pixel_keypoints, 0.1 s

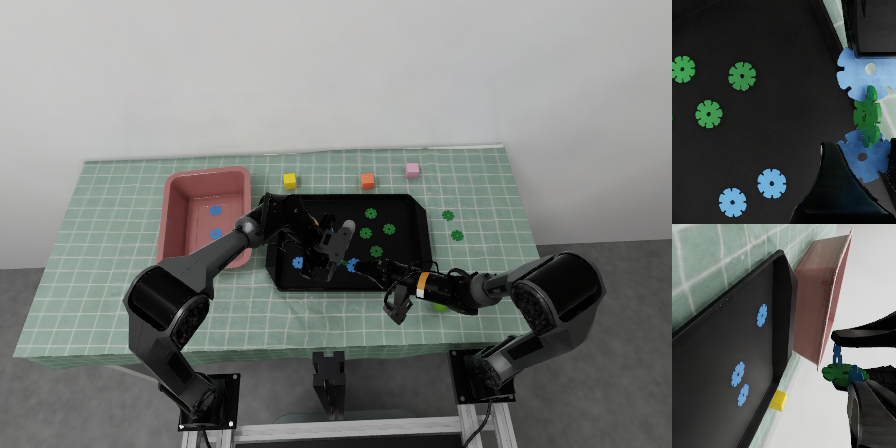R 57 98 855, -87 -18 46, -35 -44 -83, 1. L -7 79 878, 42 47 78, -35 87 -33, 31. Camera 932, -1 -49 -87

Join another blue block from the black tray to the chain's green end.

R577586500526567497524565503 L471517500492572497502532502
